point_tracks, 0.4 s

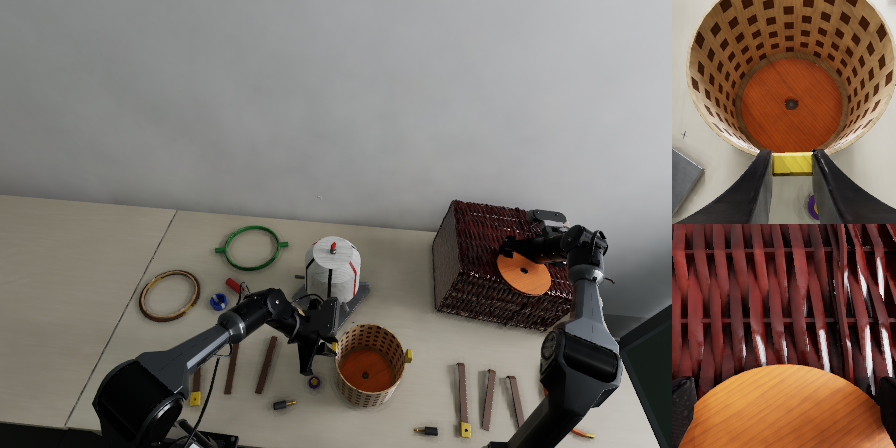R 485 76 934, -5 18 98, 98 19 1, 100. L -11 277 808, 59 57 58, -8 75 -65, 22. Camera 962, 3 -66 -75
0: (551.7, 248.0, 0.816)
1: (499.9, 249.0, 0.933)
2: (544.7, 257.7, 0.934)
10: (296.6, 325.5, 0.738)
11: (330.3, 356.2, 0.794)
12: (332.0, 337.9, 0.822)

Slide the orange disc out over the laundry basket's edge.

0: (550.4, 251.6, 0.818)
1: (498.5, 254.3, 0.934)
2: (543.2, 262.6, 0.936)
10: (296.6, 325.5, 0.738)
11: (330.7, 351.3, 0.801)
12: (331.5, 342.6, 0.814)
